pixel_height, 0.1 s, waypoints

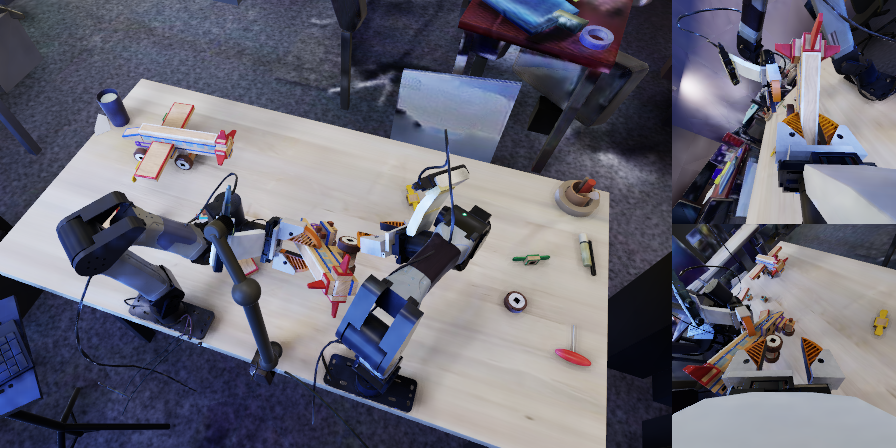R 83 817 490, -70 48 52, 71 41 57, 71. L -46 849 464, 95 3 -30, -21 77 -60, 31. Camera 1037, 0 85 53, 100 0 0

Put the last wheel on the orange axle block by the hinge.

R384241216493507493501 L315249195503499497469
